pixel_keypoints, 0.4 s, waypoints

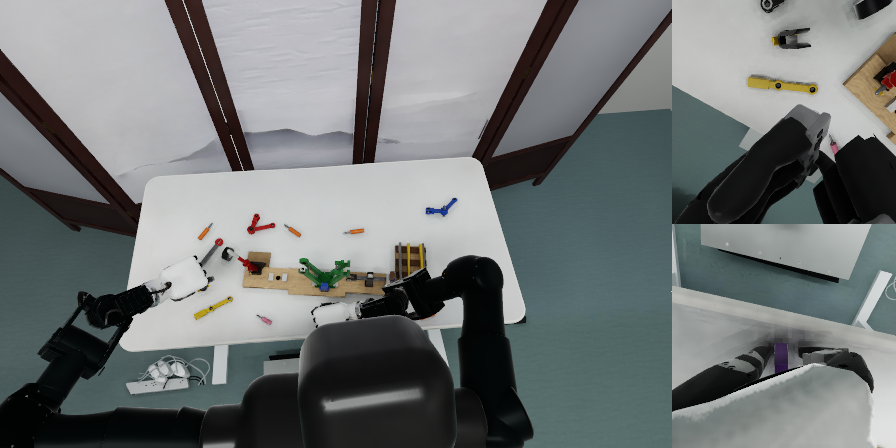R -21 292 1134, -4 38 92, -95 27 -15, 22, tips -18 141 185, -14 179 189, -25 143 149, -46 148 144, -68 151 138. L -351 167 1014, 4 53 85, 80 -53 29, 19, tips 45 121 189, 45 181 194, 49 130 149, 69 135 140, 89 138 130. Camera 1143, 0 -47 -88

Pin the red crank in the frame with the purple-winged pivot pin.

R494642492502647494485655493t500500500i500499500m500500500 L346567501371590501355605499t500501500i500499500
